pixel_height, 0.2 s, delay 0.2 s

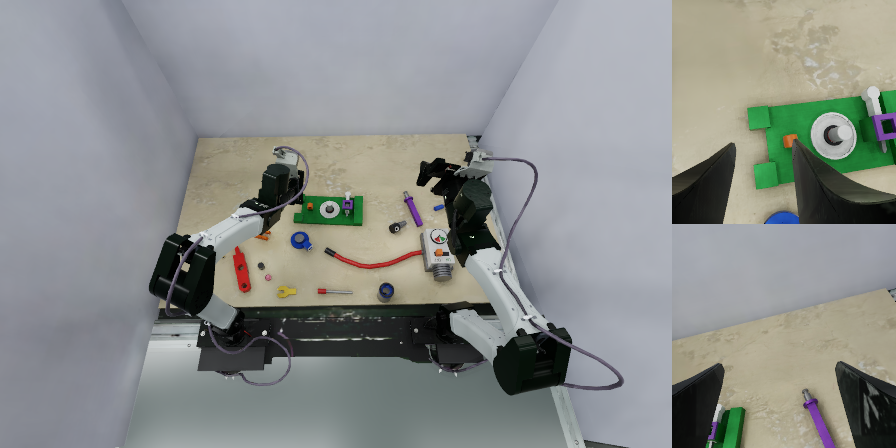R 269 658 532, 1 1 100, 96 28 -1, 88. L -135 814 576, 20 48 85, 98 -3 -21, 44. Camera 966, -1 88 48, 100 1 0

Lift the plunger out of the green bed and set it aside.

L314188139506512500499
